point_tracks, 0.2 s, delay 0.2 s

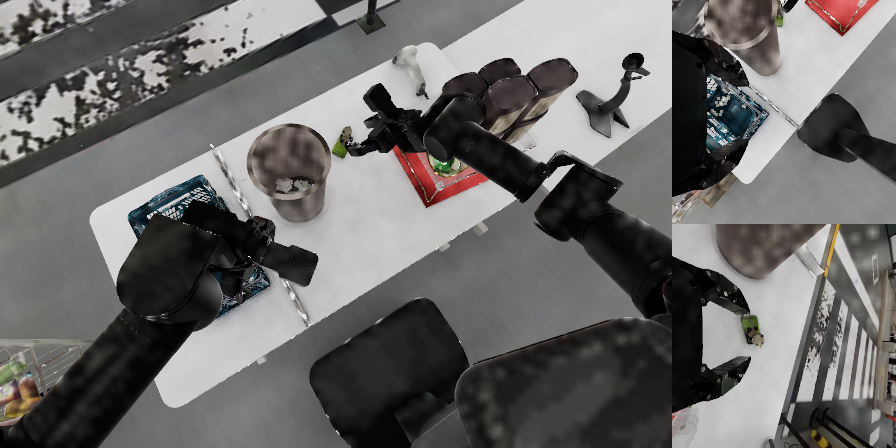R 58 -249 1002, -52 -17 84, 62 -75 23, 78. L -151 82 688, 0 30 95, -34 90 -29, 96. Camera 956, 0 -30 -95
0: (383.7, 133.8, 0.902)
1: (346.1, 147.6, 0.991)
2: (367.2, 123.5, 1.013)
10: (242.3, 252.0, 0.574)
11: (245.4, 294.8, 0.672)
12: (269.3, 238.9, 0.705)

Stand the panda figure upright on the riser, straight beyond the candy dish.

0: (382.5, 134.1, 0.908)
1: (345.2, 147.6, 0.997)
2: (366.4, 123.8, 1.019)
10: (242.4, 251.9, 0.574)
11: (245.3, 294.9, 0.672)
12: (269.4, 238.7, 0.705)
